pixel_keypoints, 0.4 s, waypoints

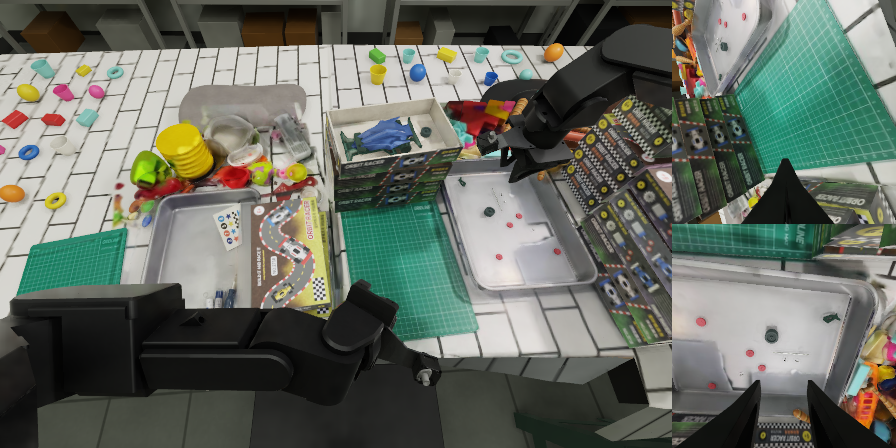R 328 -101 561, -1 46 89, -17 -88 45, 35. L 75 123 467, 47 -15 87, -30 90 32, 0. Base. Camera 580, -1 -49 -87

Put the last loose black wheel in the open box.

R704384579673464565662427566 L516673499545625500550610500 B500500500
